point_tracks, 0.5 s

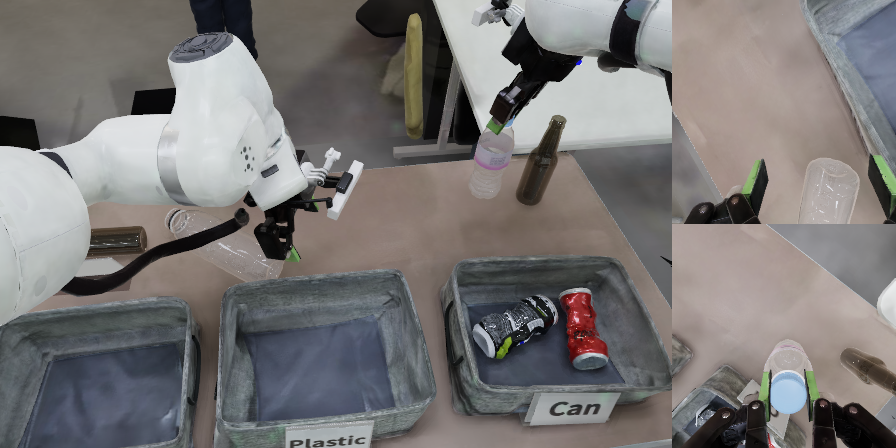R 256 -160 793, -20 49 85, 69 -54 48, 33. L -50 17 789, 26 58 77, -29 81 -51, 87. Camera 748, 0 -66 -75
0: (545.3, 60.9, 0.691)
1: (493.1, 127.8, 0.780)
2: (511.5, 112.4, 0.805)
10: (275.8, 185.1, 0.696)
11: (291.6, 264.8, 0.762)
12: (314.2, 207.3, 0.816)

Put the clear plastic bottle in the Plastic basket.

0: (545.4, 61.0, 0.690)
1: (499.1, 123.0, 0.787)
2: (506.1, 117.2, 0.797)
10: (231.4, 166.0, 0.717)
11: (240.9, 248.0, 0.777)
12: (277.2, 198.0, 0.832)
